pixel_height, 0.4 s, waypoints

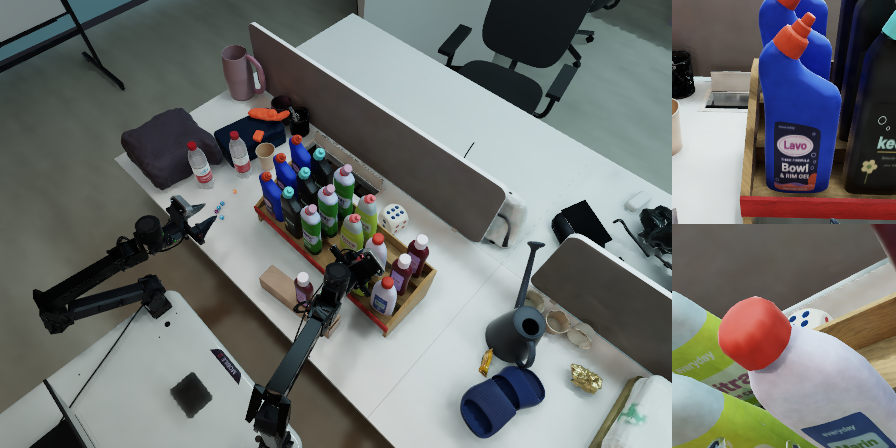R 81 1067 561, 48 34 81, 59 56 -58, 26. L -380 1077 710, 69 17 70, 71 0 -70, 57. Camera 1364, 0 85 53, 100 -1 0

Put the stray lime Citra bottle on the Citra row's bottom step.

R363253309504500499474 L207213287500500500501
